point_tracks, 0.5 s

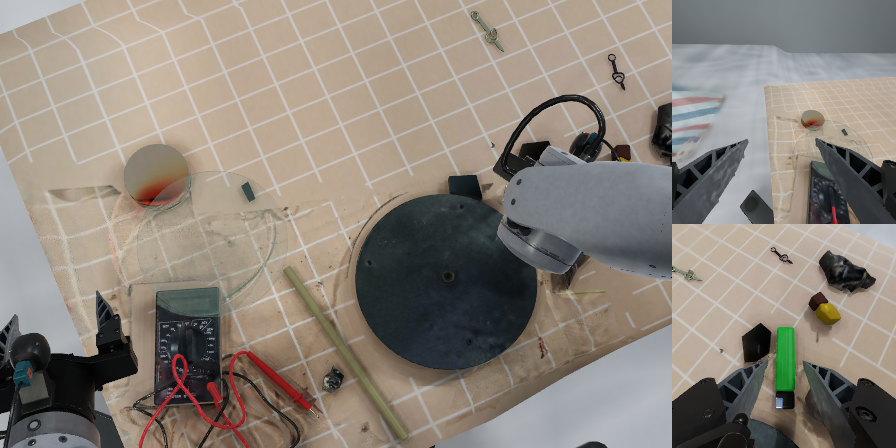R 253 -40 1074, 23 -10 97, 84 53 -14, 40. L -264 88 889, -22 -60 77, 96 -28 5, 78. Camera 1052, 0 -27 -96
0: (554.6, 196.9, 0.958)
1: (532.3, 175.7, 1.079)
2: (577.7, 202.8, 1.070)
10: (58.9, 411.3, 0.797)
11: (109.9, 301.5, 0.891)
12: (9.6, 331.0, 0.886)

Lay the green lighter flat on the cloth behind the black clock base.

0: (552.1, 199.9, 0.965)
1: (529.8, 178.8, 1.085)
2: (575.2, 205.5, 1.077)
